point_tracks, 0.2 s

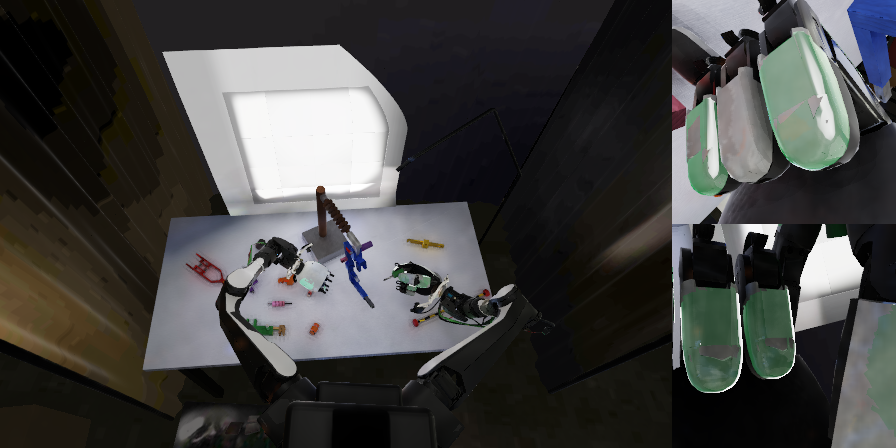R 201 158 1237, -54 -68 -49, 39 32 -87, 17, tips 45 98 72, 49 55 76, 24 79 11, 36 79 -5, 51 78 -21. L -75 212 1422, 1 56 83, 92 33 -23, 13, tips 21 -95 66, 22 -53 68, 16 -78 7, 32 -76 -5, 50 -74 -17. Camera 1306, 0 -56 -83
0: (415.4, 295.9, 1.296)
1: (395.9, 271.2, 1.253)
2: (402.0, 276.2, 1.221)
3: (0.045, 0.098, 0.072)
4: (0.049, 0.055, 0.076)
5: (0.024, 0.079, 0.011)
6: (0.036, 0.079, -0.005)
7: (0.051, 0.078, -0.021)
10: (313.7, 266.5, 1.323)
11: (319.7, 283.5, 1.418)
12: (311.4, 280.2, 1.426)
13: (0.021, -0.095, 0.066)
14: (0.022, -0.053, 0.068)
15: (0.016, -0.078, 0.007)
16: (0.032, -0.076, -0.005)
17: (0.050, -0.074, -0.017)

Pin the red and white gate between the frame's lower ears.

0: (415.5, 295.9, 1.296)
1: (397.3, 272.3, 1.246)
2: (400.6, 275.0, 1.229)
4: (0.049, 0.055, 0.077)
10: (313.6, 265.4, 1.317)
11: (317.9, 281.9, 1.414)
12: (313.0, 279.9, 1.419)
